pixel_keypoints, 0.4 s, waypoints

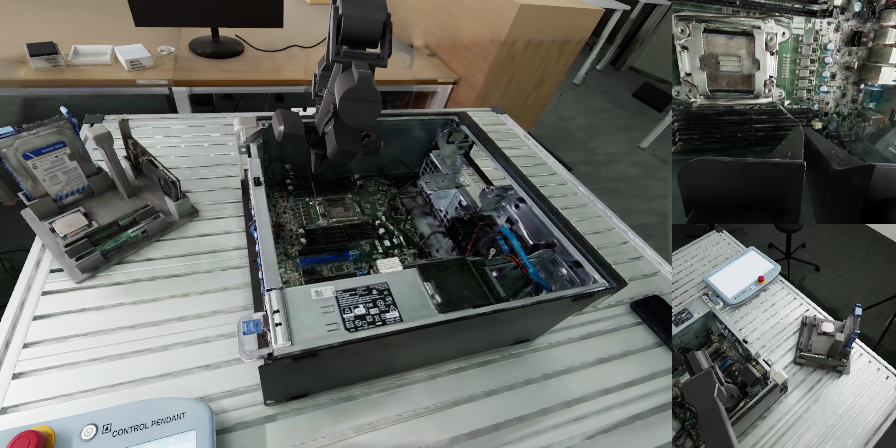R -36 -105 597, -34 67 66, -90 -3 -44, 0. Camera 483, 13 -66 -74

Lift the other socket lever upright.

R508303424497403439488407433
